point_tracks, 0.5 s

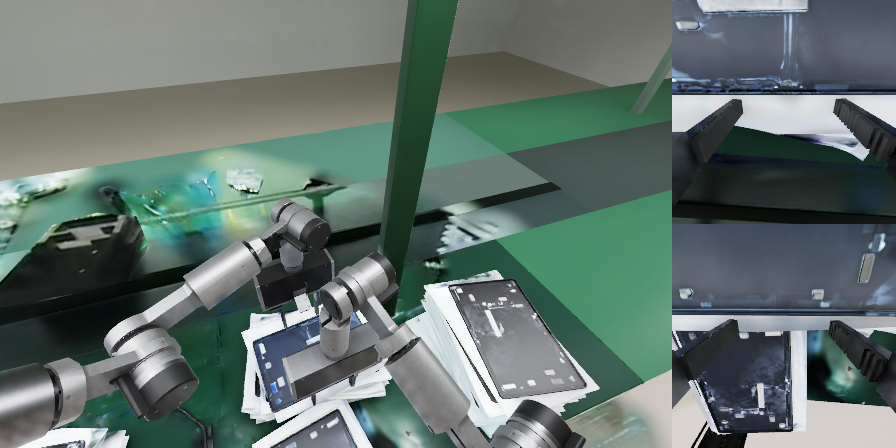R -6 326 627, -2 73 68, 91 -27 32, 75. L -83 219 752, 2 77 64, -91 28 -31, 73. Base. Camera 754, 0 -75 -66
0: (333.8, 364.0, 0.545)
1: (310.4, 401.5, 0.612)
2: (354.8, 380.1, 0.642)
10: (295.9, 283.7, 0.676)
11: (281.8, 324.4, 0.738)
12: (319.1, 309.8, 0.767)
base: (0.000, 0.000, 0.000)

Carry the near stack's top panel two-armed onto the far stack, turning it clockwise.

0: (333.6, 365.3, 0.553)
1: (310.5, 401.3, 0.620)
2: (353.8, 380.7, 0.650)
10: (297.0, 287.7, 0.680)
11: (283.2, 328.5, 0.741)
12: (320.3, 313.6, 0.770)
